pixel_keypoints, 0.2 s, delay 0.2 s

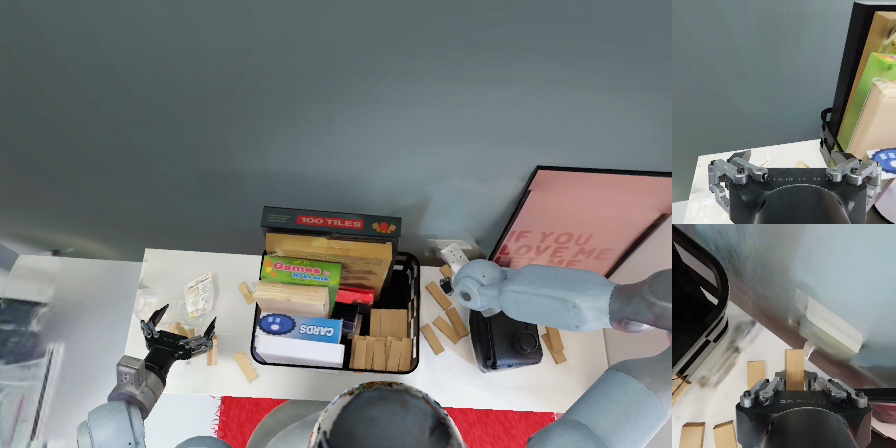R 287 131 1294, 4 5 100, 83 -56 0, 24. L -297 178 1075, 22 -53 82, 97 23 -10, 104. Camera 1284, 0 -37 -93

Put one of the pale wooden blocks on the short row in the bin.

R630562419614565427626555427
